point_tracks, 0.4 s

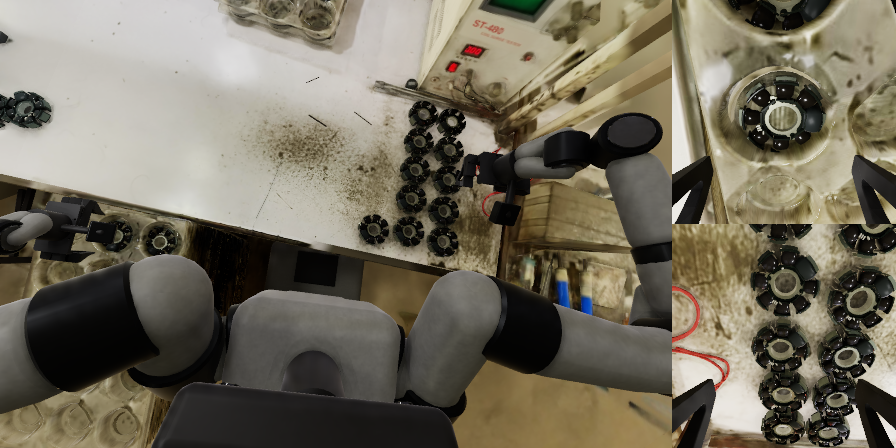R 327 -92 615, -9 14 99, -99 -14 -6, 89. L -569 20 627, -8 16 98, -12 98 -17, 89. Base. Camera 742, 8 -14 -99
0: (517.6, 165.1, 0.496)
1: (500.7, 187.5, 0.618)
2: (455.4, 180.2, 0.611)
10: (42.4, 224.8, 0.509)
11: (87.1, 255.8, 0.618)
12: (99.7, 210.2, 0.636)
base: (0.000, 0.000, 0.000)

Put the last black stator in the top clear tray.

0: (517.6, 165.1, 0.496)
1: (500.7, 187.4, 0.618)
2: (455.3, 180.1, 0.611)
10: (29.1, 235.7, 0.452)
11: (81.7, 267.2, 0.562)
12: (94.9, 216.2, 0.579)
